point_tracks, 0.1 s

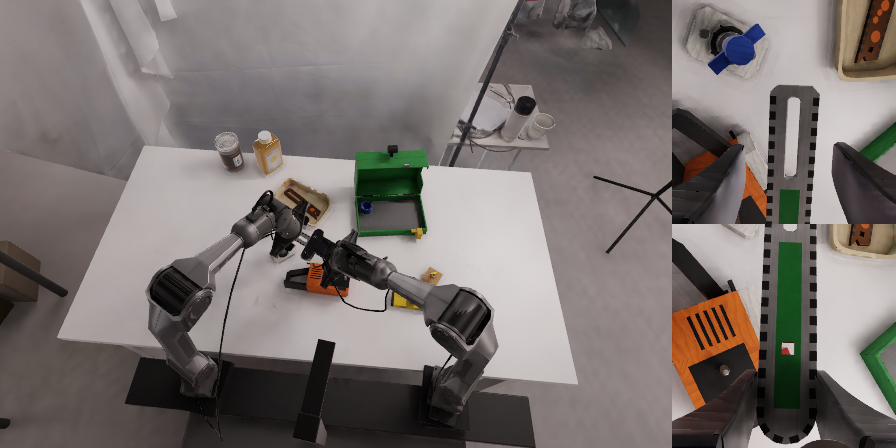R -2 91 1020, -14 7 99, 52 -84 13, 32. L -109 29 1037, 13 25 96, 50 -85 15, 48. Camera 1059, 1 -51 -86
0: (342.3, 258.8, 0.901)
1: (330.2, 266.3, 1.016)
2: (340.3, 249.8, 1.023)
10: (284.7, 223.4, 0.922)
11: (302.5, 223.9, 1.043)
12: (289.6, 245.2, 1.032)

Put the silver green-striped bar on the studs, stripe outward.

0: (346.6, 257.2, 0.899)
1: (337.5, 261.0, 1.015)
2: (341.2, 254.5, 1.019)
10: (281.6, 223.2, 0.903)
11: (299.9, 222.9, 1.024)
12: (285.9, 244.4, 1.015)
